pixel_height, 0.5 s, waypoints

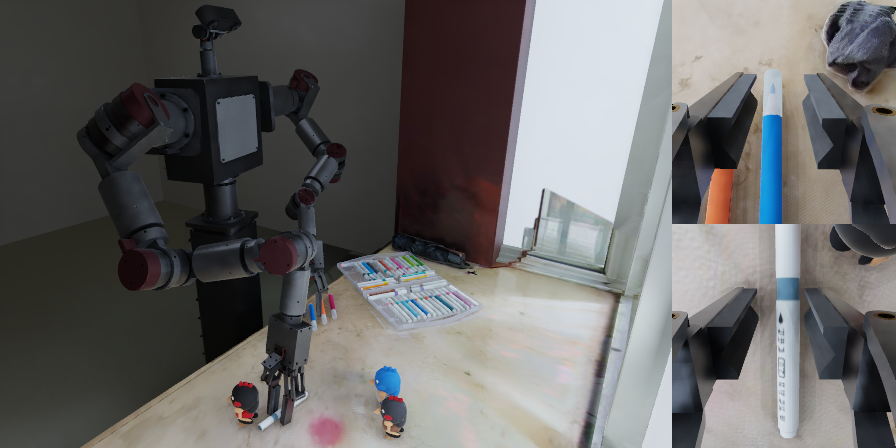R -115 671 728, -14 98 -16, -75 0 66, 27. L -66 646 1072, 8 72 -69, -99 -1 -13, 27. Camera 687, 0 34 94, 100 0 0

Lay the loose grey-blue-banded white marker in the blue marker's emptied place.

R279412016500500500501 L328257156518495501506
